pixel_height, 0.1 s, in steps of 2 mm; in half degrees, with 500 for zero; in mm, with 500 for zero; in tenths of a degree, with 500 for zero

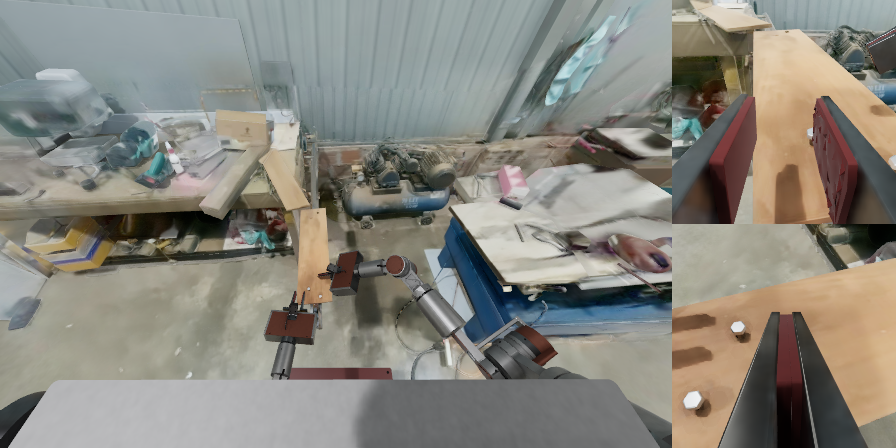R -45 775 426, -79 59 19, 23 0 97, 0. L -124 788 355, 8 19 98, 100 -1 -8, 25. Base. Camera 1640, 1 75 67, 100 -1 0

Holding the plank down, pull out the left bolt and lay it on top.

R320277430500495500500 L301296424503501501499 B500500500
